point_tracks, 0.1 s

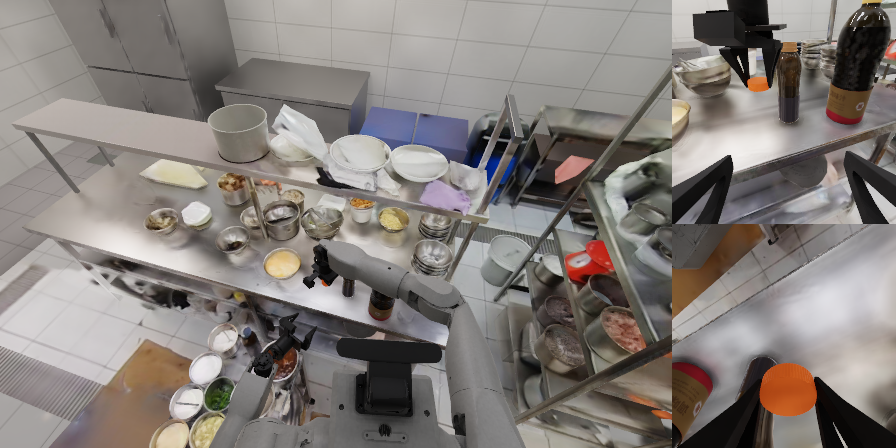R -41 239 1278, 0 68 73, -69 -52 49, 41. L -115 372 1150, 60 -47 64, 79 45 -41, 89. Camera 1251, 1 -68 -73
0: (325.4, 264.1, 1.191)
1: (331.2, 285.4, 1.263)
2: (321.3, 276.4, 1.294)
10: (282.9, 345.3, 1.072)
11: (316.6, 330.8, 1.127)
12: (294.9, 314.0, 1.172)

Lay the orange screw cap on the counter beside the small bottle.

0: (324.9, 268.8, 1.212)
1: (329.0, 288.7, 1.287)
2: (322.1, 281.3, 1.312)
10: (283.0, 344.9, 1.072)
11: (317.0, 330.9, 1.125)
12: (295.4, 313.6, 1.171)
